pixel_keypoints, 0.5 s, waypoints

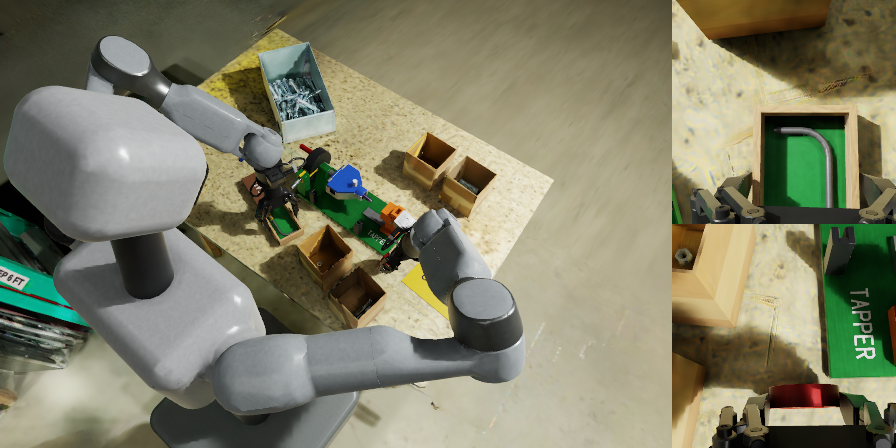R 137 106 1238, -27 30 92, 64 -65 40, 55. L -157 -2 1321, 11 66 74, -85 45 -28, 88. Camera 1143, 0 -52 -85

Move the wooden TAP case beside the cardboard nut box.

R567542501540574498558542502 L438456499439507504456493494
